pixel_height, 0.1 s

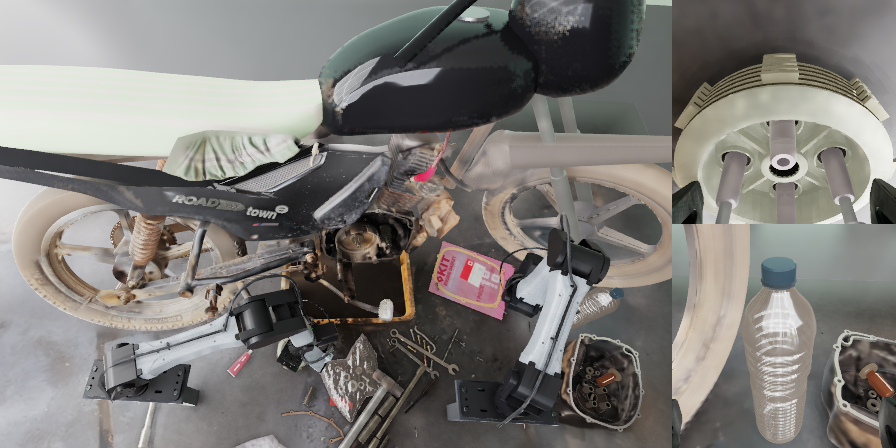R 689 1060 364, 96 28 -1, -1 -2 -100, 97. L -96 1277 250, -16 98 7, -47 -2 -88, 82. Camera 1325, 2 88 48, 100 -2 0

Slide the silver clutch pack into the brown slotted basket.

R569295264500500500501 L295349048501498499499
